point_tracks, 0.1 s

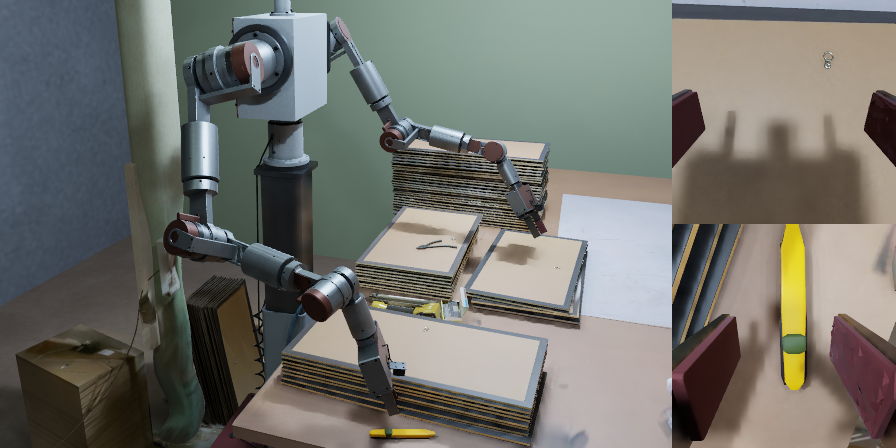R 118 376 1436, 34 88 32, -2 35 -94, 43. L 667 25 2231, 44 89 -11, -50 14 -85, 83. Base. Camera 925, 0 -94 -34
0: (373.5, 355.5, 1.397)
1: (391.1, 393.4, 1.465)
2: (392.8, 411.1, 1.406)
10: (522.0, 199.0, 2.244)
11: (535.1, 234.0, 2.188)
12: (542.9, 229.1, 2.275)
base: (0.000, 0.000, 0.000)

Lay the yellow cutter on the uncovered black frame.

0: (373.2, 360.8, 1.398)
1: (390.7, 398.4, 1.466)
2: (392.3, 416.5, 1.407)
10: (522.0, 199.0, 2.244)
11: (535.1, 234.0, 2.187)
12: (542.9, 229.1, 2.276)
